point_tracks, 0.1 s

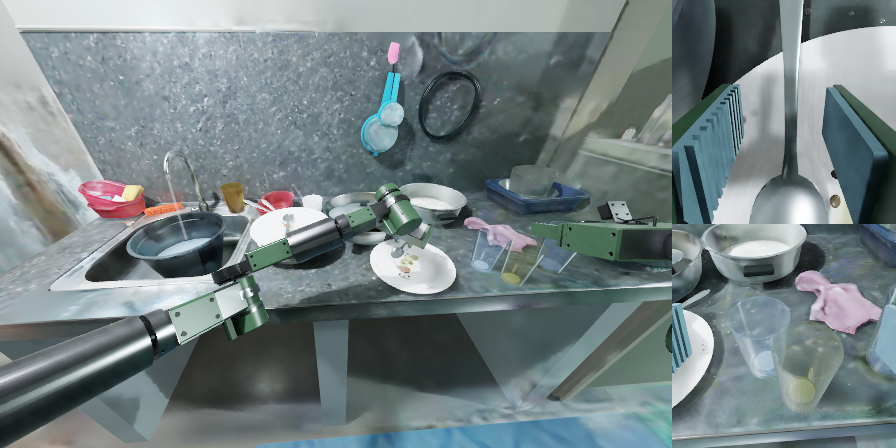R 437 10 441, 1 -11 99, 100 0 -1, 86. L 210 52 705, 37 39 84, 77 38 -52, 37. Base. Head 0 31. Camera 445, -1 -85 -52
0: (645.5, 240.6, 0.322)
1: (534.8, 229.5, 0.442)
2: (590.2, 229.3, 0.441)
10: (398.6, 225.6, 0.604)
11: (412.8, 244.6, 0.691)
12: (395.9, 237.0, 0.720)
base: (0.000, 0.000, 0.000)
head: (0.000, 0.548)

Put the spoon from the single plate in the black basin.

0: (645.7, 240.5, 0.322)
1: (534.9, 229.4, 0.442)
2: (590.3, 229.3, 0.441)
10: (399.1, 226.7, 0.604)
11: (412.2, 245.1, 0.692)
12: (397.4, 238.4, 0.718)
head: (0.000, 0.546)
